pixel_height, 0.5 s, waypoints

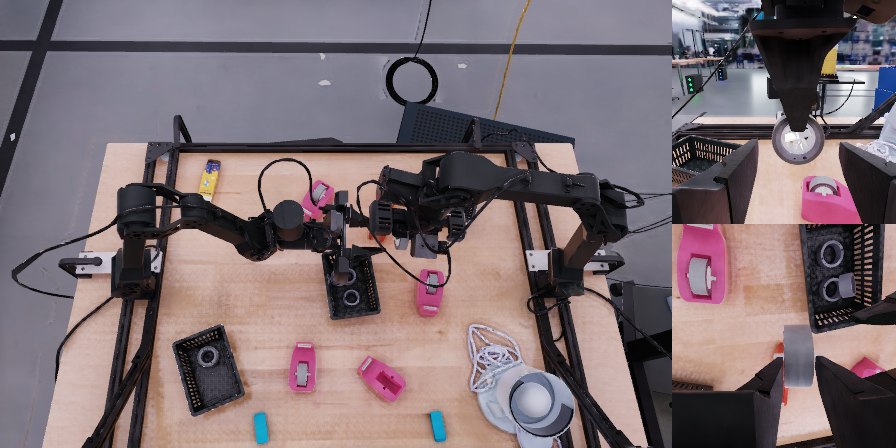R 157 866 355, -18 98 0, -98 -18 0, 18. L 108 877 355, 100 0 0, 0 0 -100, 50. Camera 1060, 2 92 40, 100 -3 0

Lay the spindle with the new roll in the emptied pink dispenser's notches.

R404235194500500500482 L365236185500500498499
